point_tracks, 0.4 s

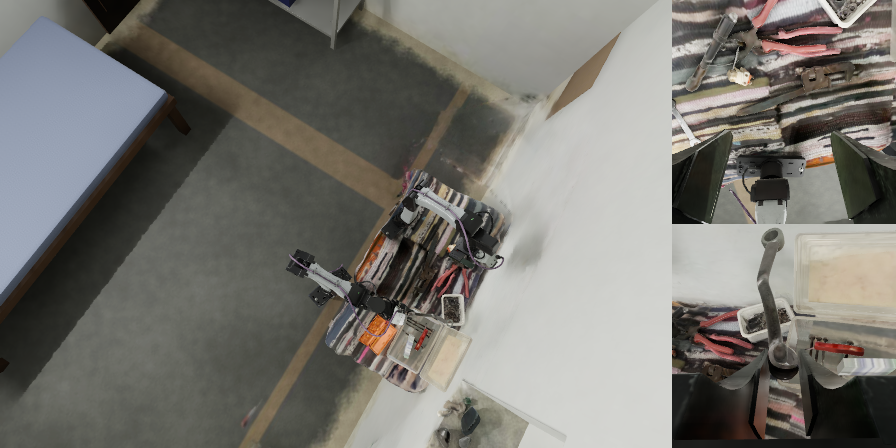R 297 358 1513, 95 29 8, -28 96 -6, 25. L 509 113 1530, 27 53 80, -67 71 -24, 87. Camera 1806, 0 -23 -97
0: (382.1, 305.9, 1.504)
1: (412.1, 308.6, 1.514)
2: (409.1, 319.5, 1.512)
10: (462.4, 237.2, 1.434)
11: (454.7, 261.9, 1.517)
12: (470.3, 242.7, 1.543)

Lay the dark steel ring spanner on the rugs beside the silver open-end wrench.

0: (388.9, 291.9, 1.588)
1: (416.0, 295.2, 1.609)
2: (415.2, 299.9, 1.605)
10: (451.4, 254.7, 1.460)
11: (449.2, 278.1, 1.542)
12: (453.9, 254.1, 1.582)
